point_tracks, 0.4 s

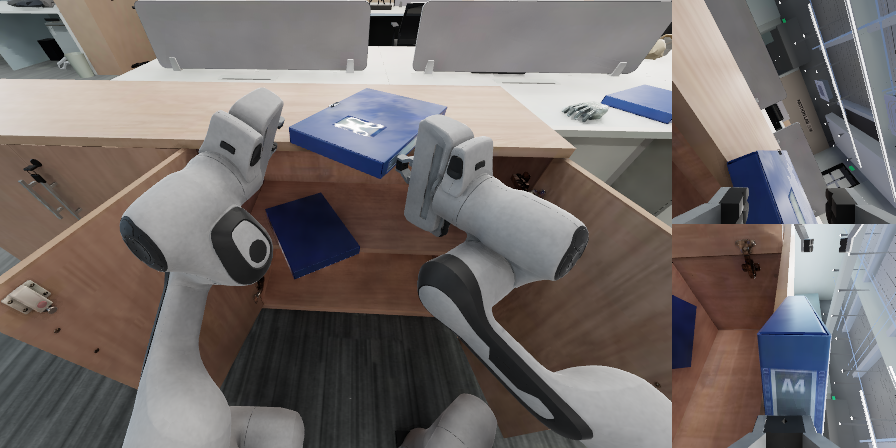R 127 -114 483, -54 -54 64, -5 -75 -66, 0. L -113 -163 463, 35 -67 65, 39 -53 -75, 44. Camera 1168, 0 -70 -71
0: (456.1, 193.1, 0.405)
1: (401.9, 168.9, 0.489)
2: (403.3, 159.4, 0.476)
10: (233.6, 169.9, 0.385)
11: (277.9, 120.6, 0.439)
12: (270.6, 148.3, 0.487)

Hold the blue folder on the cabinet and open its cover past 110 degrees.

0: (452.1, 190.3, 0.407)
1: (399.2, 165.7, 0.490)
2: (400.6, 156.2, 0.476)
10: (233.5, 169.7, 0.385)
11: (277.9, 120.3, 0.439)
12: (270.6, 148.2, 0.487)
